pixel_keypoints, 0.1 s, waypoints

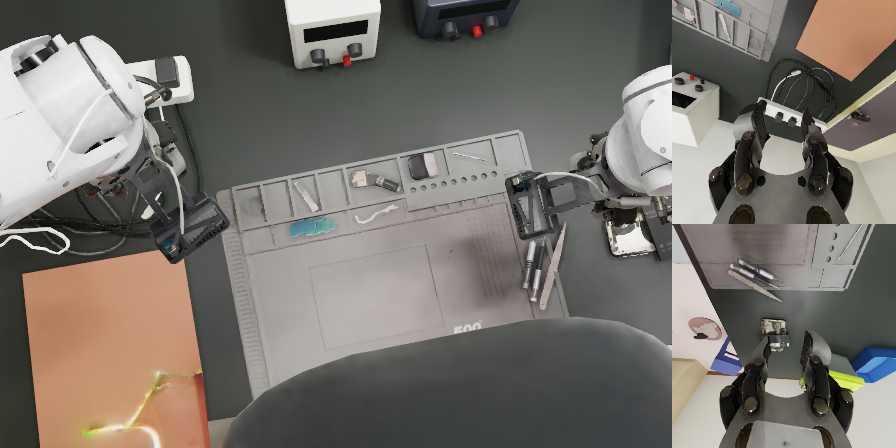R 298 -38 963, 1 18 98, -22 -96 18, 44. L -206 -53 885, 1 15 99, -81 58 -8, 44. Camera 1078, 0 -17 -99

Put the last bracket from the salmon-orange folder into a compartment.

done
